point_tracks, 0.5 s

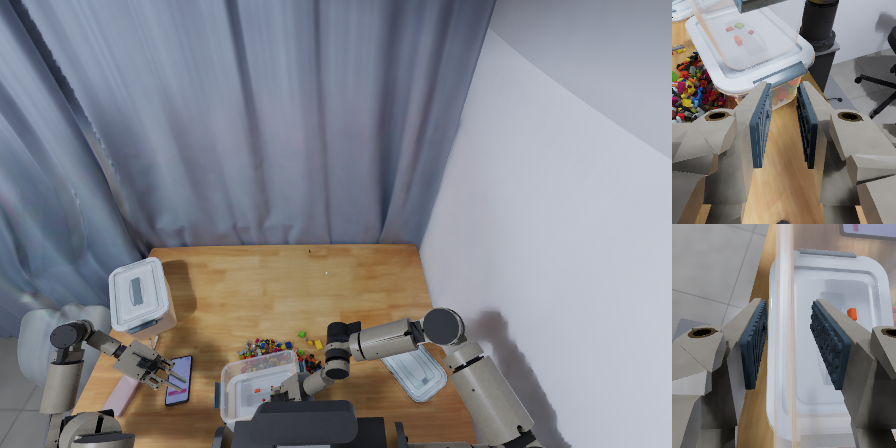R -184 518 897, -60 60 53, -23 -76 61, 27. L -467 476 963, 79 58 20, -33 67 -66, 16. Camera 1258, 2 -70 -71
0: (292.7, 396.9, 0.834)
1: (270.6, 420.3, 0.883)
2: (268.9, 401.6, 0.911)
10: (142.7, 363.9, 0.939)
11: (175.4, 389.9, 0.951)
12: (183.2, 377.9, 0.975)

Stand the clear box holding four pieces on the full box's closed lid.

0: (297.2, 388.3, 0.786)
1: (273.5, 413.6, 0.834)
2: (271.5, 393.7, 0.863)
10: (142.8, 363.9, 0.939)
11: (175.4, 389.9, 0.951)
12: (183.2, 377.8, 0.975)
